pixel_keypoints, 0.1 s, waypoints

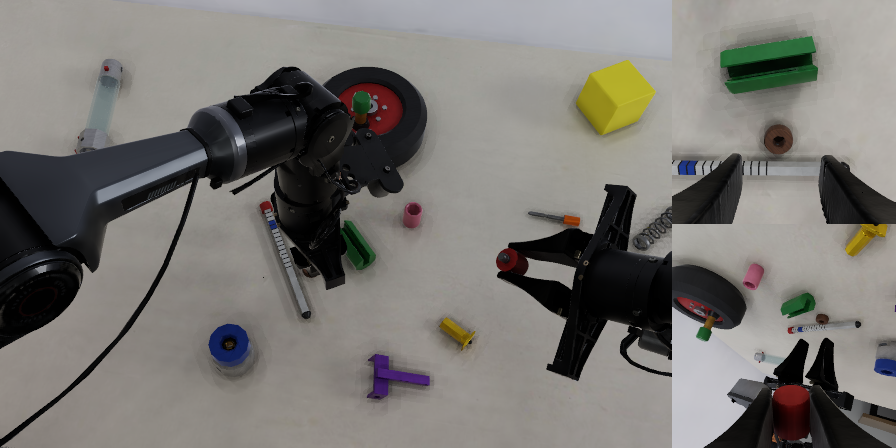R 169 38 609, -63 -13 77, -35 93 -13, 21. L -27 25 743, 1 50 86, 35 81 -48, 44. Camera 722, 0 -49 -87

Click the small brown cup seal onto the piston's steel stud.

R814606501688549498681579503 L467460521482578521465513517
